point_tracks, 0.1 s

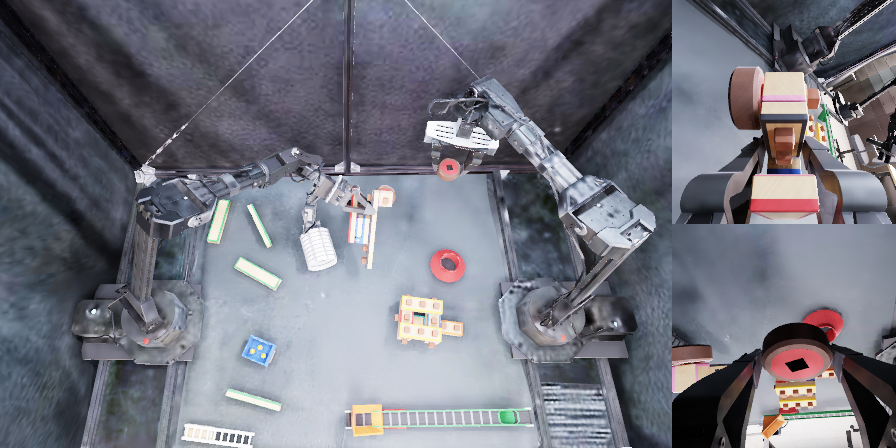R 261 -129 954, -5 55 83, 98 21 -8, 51. L 84 -35 987, 83 55 11, -6 28 -96, 31. Camera 1056, -2 -40 -92
0: (465.2, 129.7, 0.853)
1: (433.9, 165.1, 0.956)
2: (464.3, 171.1, 0.951)
10: (329.5, 181.1, 0.973)
11: (371.4, 212.2, 0.962)
12: (371.0, 206.9, 1.011)

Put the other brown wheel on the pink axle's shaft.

0: (464.0, 128.0, 0.817)
1: (439.3, 163.4, 0.923)
2: (452.6, 166.7, 0.921)
10: (335.7, 182.5, 0.980)
11: (376.7, 212.5, 0.979)
12: (376.4, 211.0, 0.999)
